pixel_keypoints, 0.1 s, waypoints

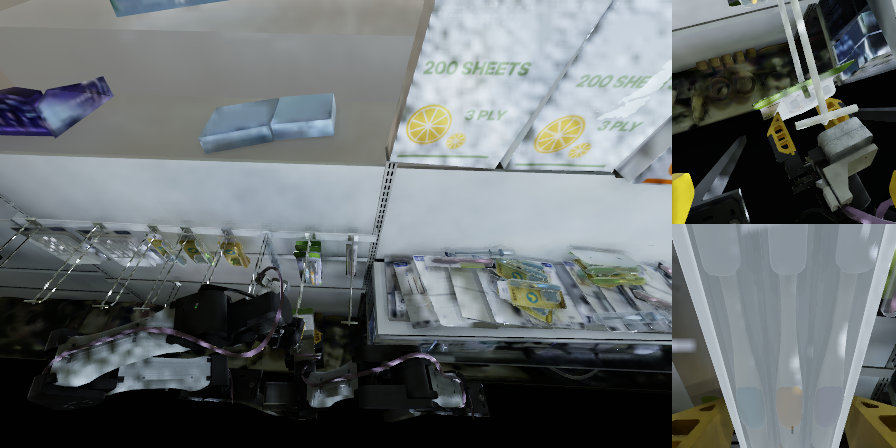R -92 327 794, -9 -58 81, 100 -6 7, 52. L -139 231 637, 24 27 93, 94 17 -29, 94. Camera 882, 1 -62 -79

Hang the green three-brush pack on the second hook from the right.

R472716528465658526475655523 L415652499
